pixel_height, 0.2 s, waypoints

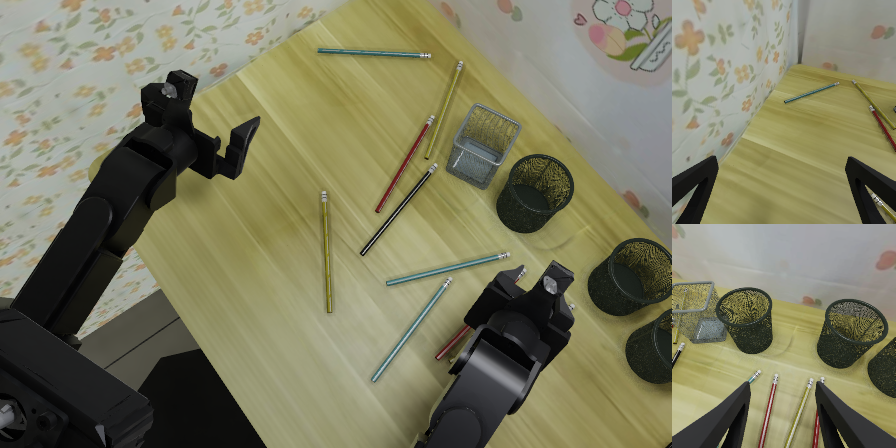R 241 765 202, 50 51 70, 81 0 -58, 49. L -150 757 442, 47 39 79, 86 0 -51, 99. Base. Camera 908, 0 94 35, 100 0 0

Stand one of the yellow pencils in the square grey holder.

R539297129482516516478 L221107152 B500500500
